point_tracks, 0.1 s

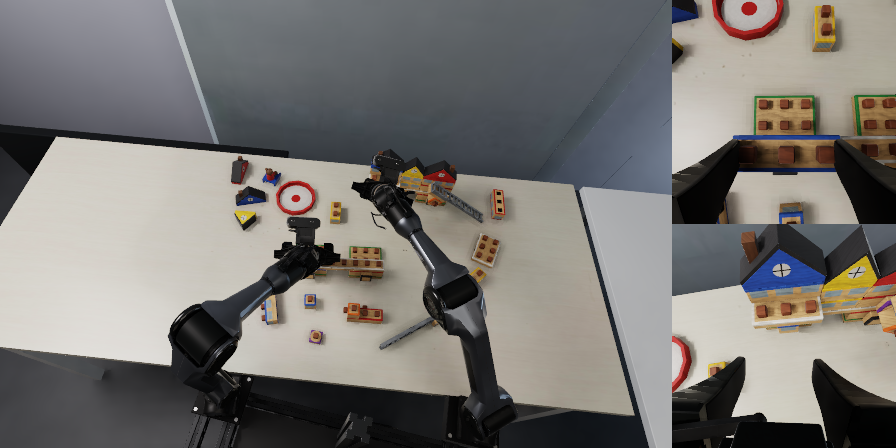R 125 -90 1095, 7 -16 98, 95 31 -2, 59. L -71 74 1040, 0 0 100, 100 5 0, 77. Camera 1056, 3 -51 -86
0: (382.9, 195.5, 0.977)
1: (367.5, 187.4, 1.096)
2: (394.6, 196.1, 1.094)
10: (305.4, 255.7, 0.920)
11: (327.5, 253.1, 1.039)
12: (290.8, 251.2, 1.040)

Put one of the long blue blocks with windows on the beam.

0: (383.0, 195.5, 0.977)
1: (367.6, 187.3, 1.096)
2: (394.7, 196.1, 1.094)
10: (305.1, 256.9, 0.922)
11: (324.8, 254.2, 1.042)
12: (292.3, 252.7, 1.042)
